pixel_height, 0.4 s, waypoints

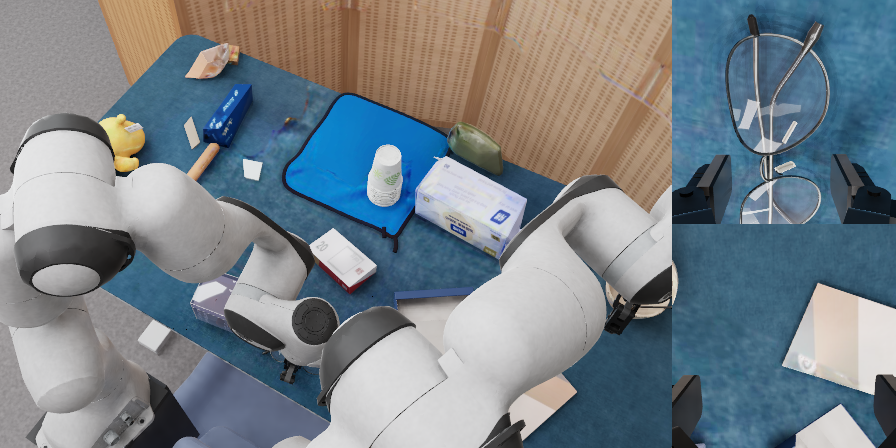R 454 1031 453, 2 100 -1, -55 0 -84, 85. L -74 1285 466, -14 97 20, -34 15 -93, 50. Camera 1319, 0 86 50, 100 0 0

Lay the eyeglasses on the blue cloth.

R621305288500500500500 L297354027499500502501
